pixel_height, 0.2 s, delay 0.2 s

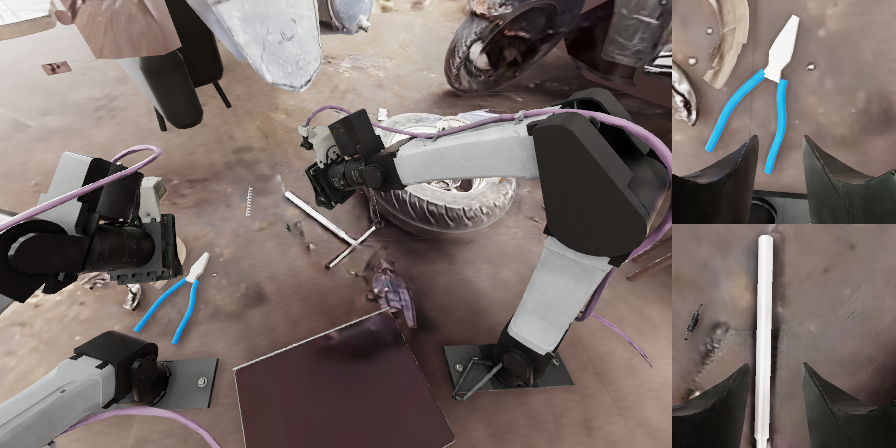R -20 473 445, -57 66 48, 65 0 76, 38. L -285 431 228, -7 85 53, 99 0 13, 33. Camera 551, 1 79 61, 100 -2 0

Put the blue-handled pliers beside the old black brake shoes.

done
